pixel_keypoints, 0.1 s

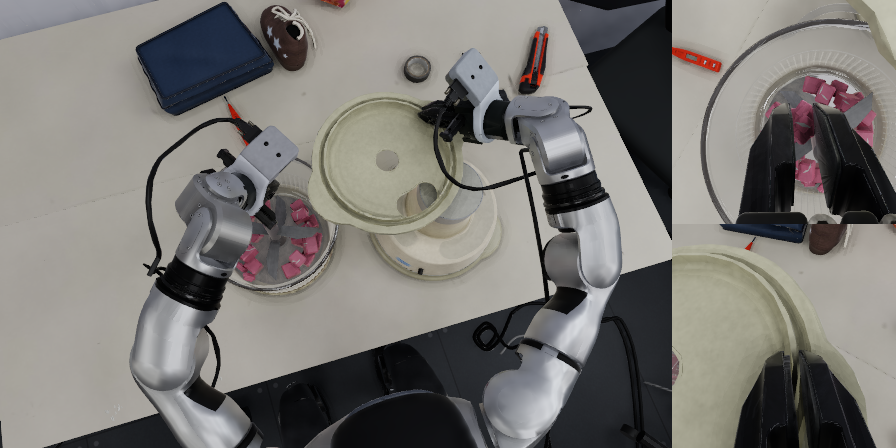R 133 -162 685, -70 -25 67, 58 -74 34, 7. L -94 -59 667, 23 -22 95, 76 65 -4, 12. Camera 831, 0 -25 -97

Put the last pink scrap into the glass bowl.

R668346500587340501594327498 L385476509429473511416454512
